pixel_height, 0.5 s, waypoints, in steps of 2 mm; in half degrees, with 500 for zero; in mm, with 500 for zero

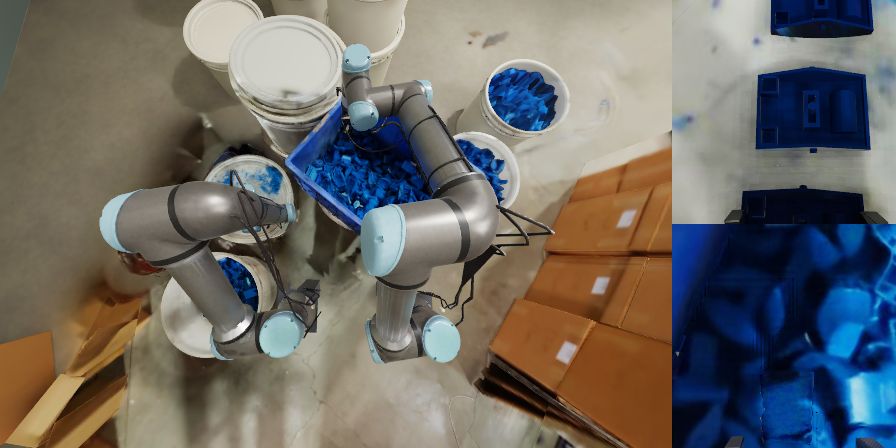R 52 732 485, 1 100 -1, -32 -1 -95, 64. L -463 1001 215, -34 94 -2, -6 0 100, 65. Camera 1308, -1 99 13, 100 1 0

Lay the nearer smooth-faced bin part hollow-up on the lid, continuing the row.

R350133288500500500501 L253210152500500500460
